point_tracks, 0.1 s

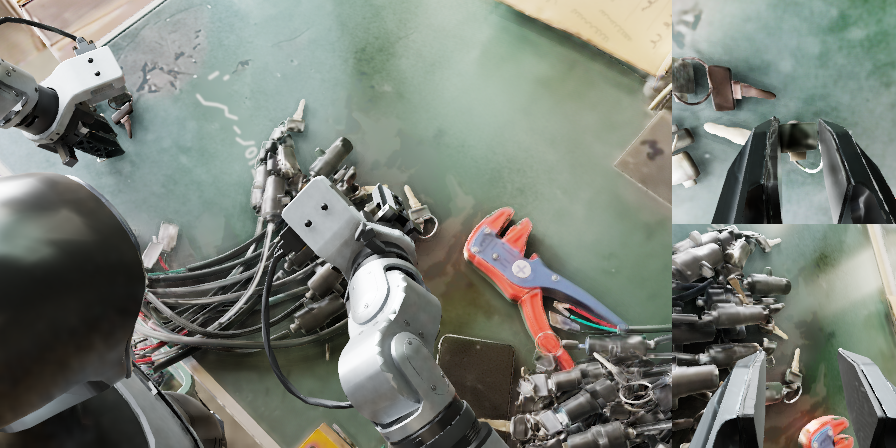R 28 -15 722, -9 -49 87, 66 -68 -32, 39. L -253 -93 860, 44 20 87, 49 77 -42, 21. Camera 758, 0 -45 -90
0: (383.7, 277.7, 0.618)
1: (345.2, 229.0, 0.731)
2: (387.0, 186.3, 0.712)
10: (27.8, 106.2, 0.755)
11: (118.9, 155.0, 0.852)
12: (105.9, 128.9, 0.869)

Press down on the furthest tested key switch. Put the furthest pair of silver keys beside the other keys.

0: (383.5, 277.4, 0.618)
1: (345.0, 229.1, 0.731)
2: (387.2, 185.8, 0.712)
10: (25.7, 107.4, 0.761)
11: (112.0, 148.3, 0.863)
12: (105.3, 135.7, 0.871)
